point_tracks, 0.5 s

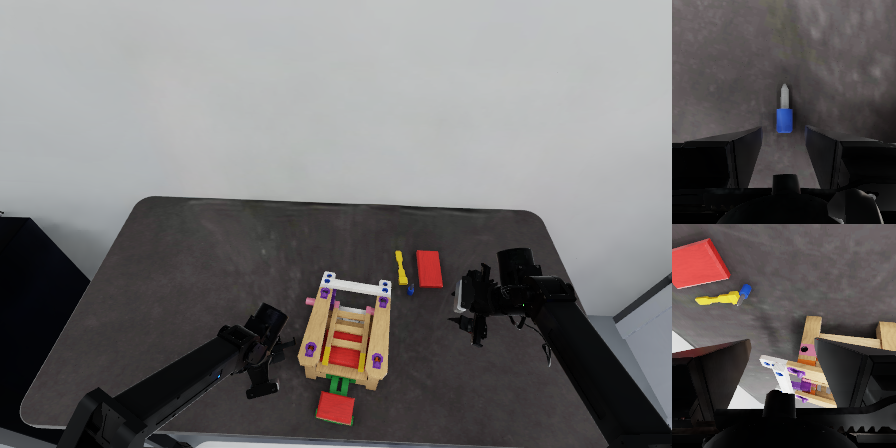R 266 187 790, -41 30 86, -31 84 -44, 55. L -182 311 848, -10 38 92, 96 -21 20, 37. Camera 886, 2 -66 -75
0: (498.4, 301.9, 0.686)
1: (457.6, 292.1, 0.806)
2: (452.2, 323.9, 0.773)
10: (255.0, 351.2, 0.738)
11: (272.1, 350.2, 0.854)
12: (248.4, 356.9, 0.843)

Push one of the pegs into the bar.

0: (498.4, 301.9, 0.686)
1: (457.7, 292.0, 0.806)
2: (452.2, 324.1, 0.773)
10: (255.1, 352.4, 0.753)
11: (271.7, 351.5, 0.868)
12: (248.6, 357.9, 0.857)
